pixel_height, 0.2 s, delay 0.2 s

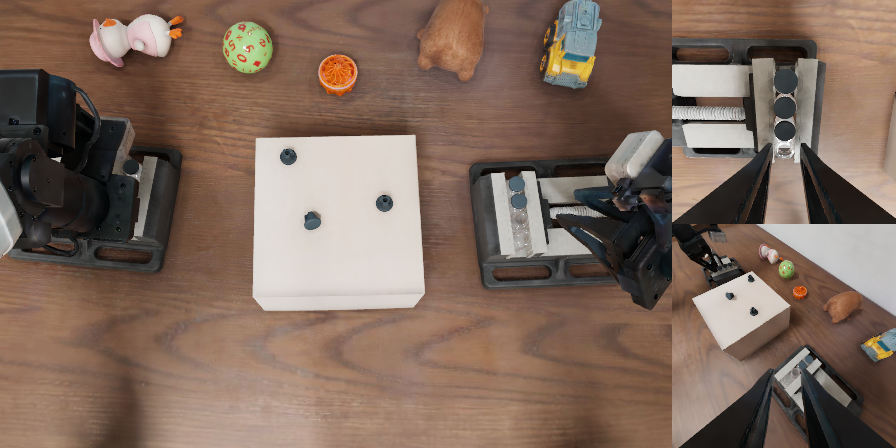R 218 508 156, -60 62 51, 65 0 76, 27. L -254 639 192, 3 98 18, 100 -2 -8, 27. Camera 712, -1 96 27, 100 1 0

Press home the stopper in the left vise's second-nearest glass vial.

R579211204500500500501 L119194087480501504499
